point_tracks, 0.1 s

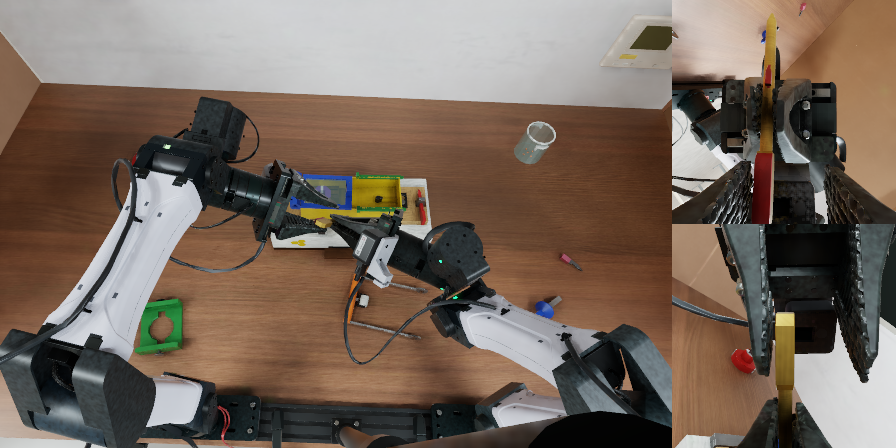R 1 -2 656, -91 -41 9, 37 -89 -27, 6. L -19 -13 623, 89 25 38, 38 -88 -30, 34. Camera 836, 2 -45 -89
0: (410.1, 255.3, 0.644)
1: (333.8, 229.9, 0.659)
2: (340.2, 214.8, 0.652)
10: (242.2, 191.6, 0.577)
11: (330.1, 198.2, 0.615)
12: (316.3, 231.4, 0.631)

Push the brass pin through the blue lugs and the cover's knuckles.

0: (410.1, 255.3, 0.644)
1: (334.5, 228.3, 0.658)
2: (339.4, 216.5, 0.653)
10: (241.1, 198.6, 0.578)
11: (328.1, 204.9, 0.620)
12: (314.1, 238.1, 0.634)
